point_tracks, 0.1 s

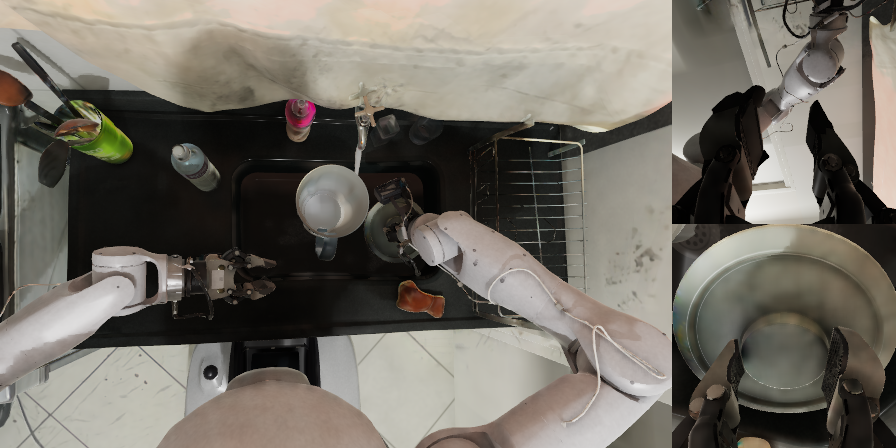R 151 5 963, -23 -9 97, 90 -41 17, 60. L -123 92 727, 93 1 38, 6 -99 -11, 28. Camera 1079, 14 -8 -99
0: (418.3, 231.2, 0.846)
1: (383.1, 232.8, 0.956)
2: (411.3, 219.5, 0.970)
10: (201.6, 276.2, 0.682)
11: (270.2, 261.0, 0.724)
12: (269.2, 286.2, 0.730)

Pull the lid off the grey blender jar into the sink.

0: (412.4, 228.3, 0.883)
1: (386.9, 227.7, 0.997)
2: (400.3, 221.5, 1.004)
10: (198.8, 278.6, 0.677)
11: (267.9, 261.9, 0.720)
12: (267.2, 288.0, 0.725)
